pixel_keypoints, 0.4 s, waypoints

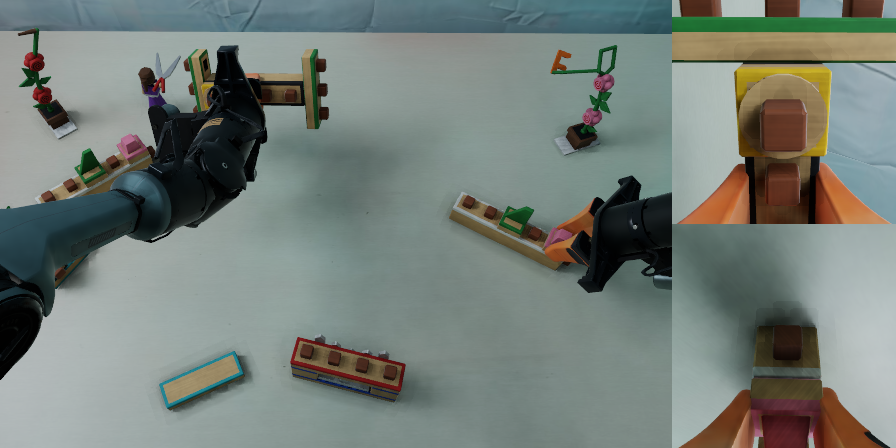R 297 24 744, -45 19 87, -50 75 -43, 31. L -109 -165 728, 9 -58 81, -4 -82 -57, 31. Camera 706, 2 -48 -88

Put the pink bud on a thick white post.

R812502497730519489725537507 L392371500414296512415318487
